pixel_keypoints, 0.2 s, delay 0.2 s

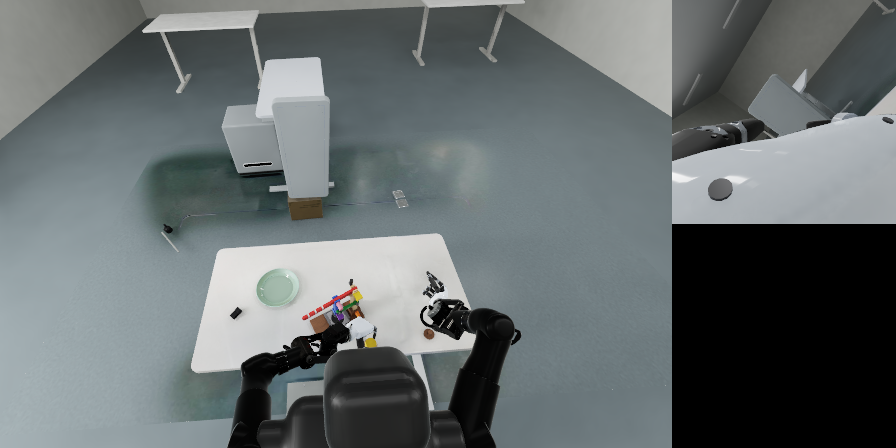R 379 201 1168, -10 -84 53, 59 38 71, 31, tips -27 116 186, -32 170 207, -38 125 157, -59 130 148, -79 136 140. L 136 470 1142, 43 79 43, 58 -61 55, 43, tips 9 109 197, 11 185 203, 23 127 151, 45 133 146, 66 138 140. Camera 1238, -2 -65 -76

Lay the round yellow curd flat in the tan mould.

R602618500590572496595577504t500500500i500500500l500500500 L522647506535673494533680514t500500500i500500500
